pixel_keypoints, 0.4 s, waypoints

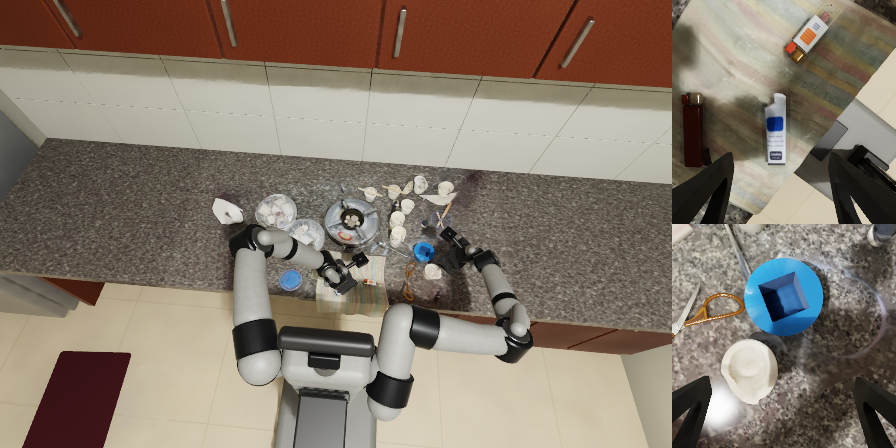R 405 118 1306, -34 13 93, 73 -58 35, 89. L 36 200 1262, 28 32 91, 53 74 -42, 60. Camera 1298, 1 -51 -86

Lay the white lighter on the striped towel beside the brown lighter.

R631545500599562499619533501 L501574499517599497503569501
